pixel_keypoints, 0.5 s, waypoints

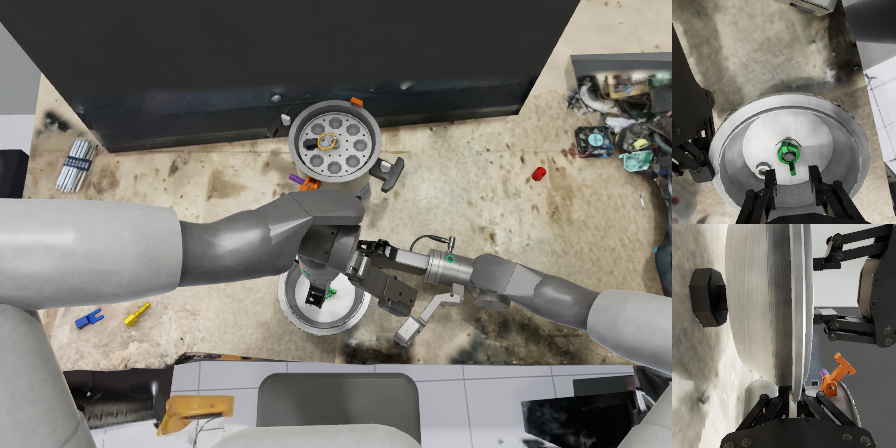R 18 39 819, -97 -24 9, 0 -35 -94, 5. L -19 102 777, 0 35 94, -36 88 -32, 32. Camera 849, 0 -34 -94

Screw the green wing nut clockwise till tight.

R579560500510536497510532503 L486567510486617509491575508
